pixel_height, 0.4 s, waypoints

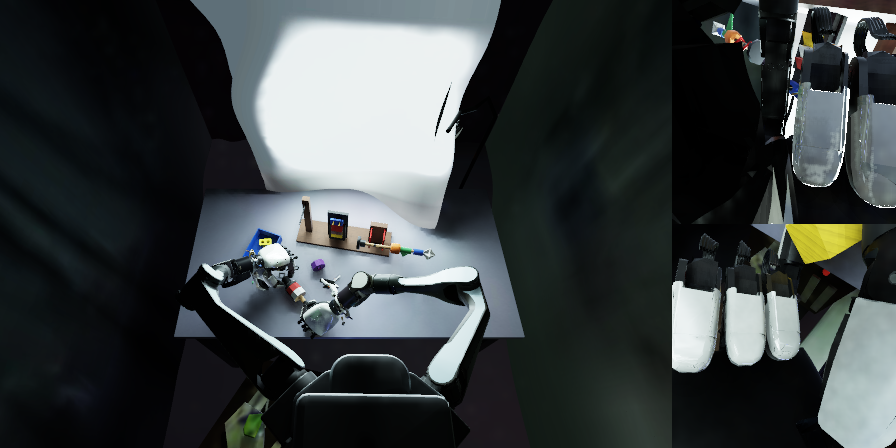R -66 1214 377, 1 100 0, 75 -1 66, 44, tips 42 111 74, 46 40 80, 22 79 11, 36 77 -2, 48 77 -19. L -173 1223 501, 47 77 -43, 70 -3 71, 24, tips 20 -98 80, 21 -47 81, 16 -73 18, 32 -72 8, 49 -71 -4. Camera 1248, 0 86 51, 100 0 0

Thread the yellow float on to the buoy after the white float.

R314314033500500500482t500500500 L286280025500500500486t500500500i500500500
